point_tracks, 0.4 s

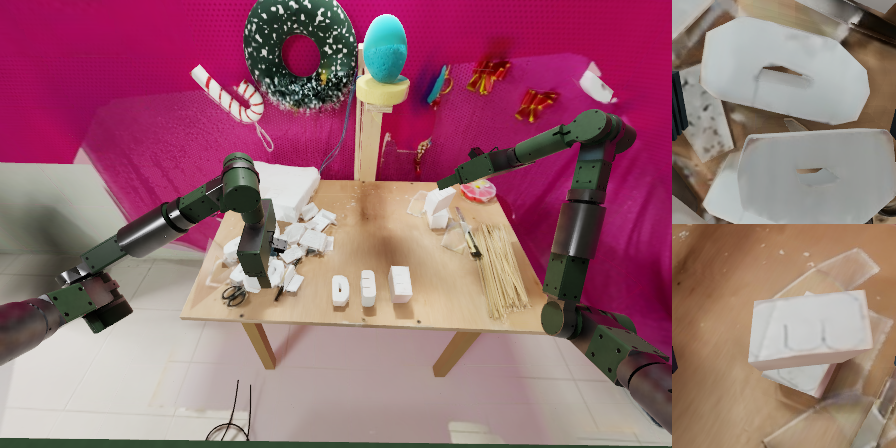R 300 -108 729, -42 19 89, 86 -24 46, 86. L -161 103 689, 1 70 71, 1 71 -70, 86. Base. Head 0 46. Camera 608, 0 -70 -72
0: (499.0, 163.3, 0.622)
1: (440.6, 184.9, 0.704)
2: (468.7, 177.8, 0.753)
10: (258.5, 233.3, 0.604)
11: (265.0, 286.6, 0.652)
12: (271.8, 250.1, 0.726)
base: (0.000, 0.000, 0.000)
head: (0.000, 0.799)

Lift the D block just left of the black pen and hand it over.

0: (518.7, 176.6, 0.570)
1: (453.2, 198.8, 0.652)
2: (482.4, 190.1, 0.701)
10: (260.0, 239.5, 0.618)
11: (266.3, 291.1, 0.667)
12: (272.7, 255.1, 0.741)
base: (0.000, 0.000, -0.002)
